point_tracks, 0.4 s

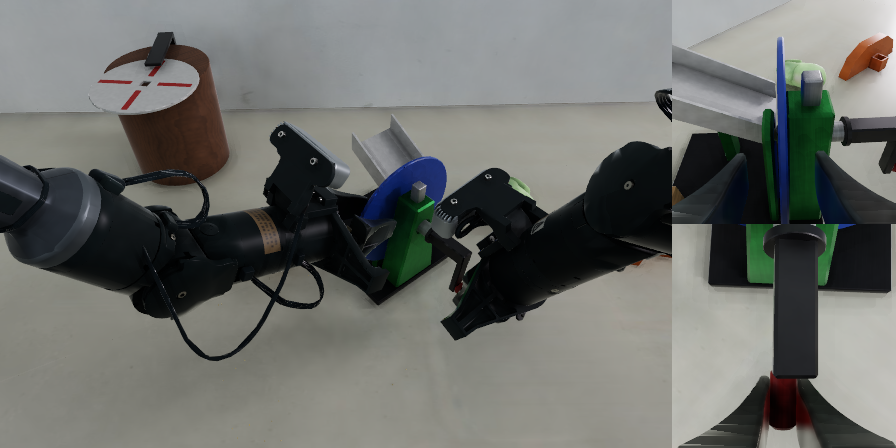R 141 76 476, -25 41 88, 77 -46 44, 13. L 36 -7 476, 73 -15 67, 62 56 -55, 37. Camera 451, -1 -69 -72
0: (547.5, 256.8, 0.371)
1: (461.1, 305.3, 0.469)
2: (481.4, 288.4, 0.483)
10: (276.1, 237.3, 0.395)
11: (389.1, 232.7, 0.460)
12: (352.8, 202.8, 0.491)

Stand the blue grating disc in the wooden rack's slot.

0: (547.6, 256.9, 0.371)
1: (465.3, 301.8, 0.472)
2: (477.6, 291.6, 0.480)
10: (275.5, 236.5, 0.396)
11: (376.8, 222.5, 0.470)
12: (364.1, 211.9, 0.481)
